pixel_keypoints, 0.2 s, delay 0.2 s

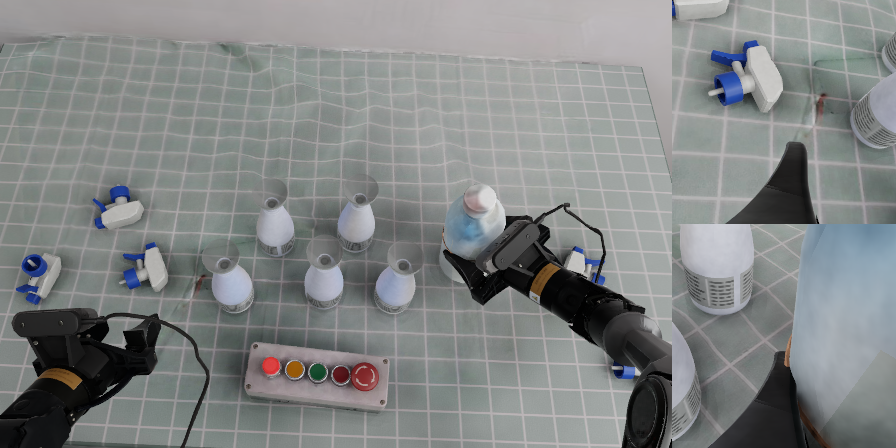R 194 21 843, -60 -43 67, 73 -64 25, 76. L -252 122 709, 17 -38 91, 97 -7 -22, 63. Camera 861, 3 -44 -90

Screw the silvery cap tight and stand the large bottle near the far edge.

R717649432621612440660543431 L266681478359617483306637493
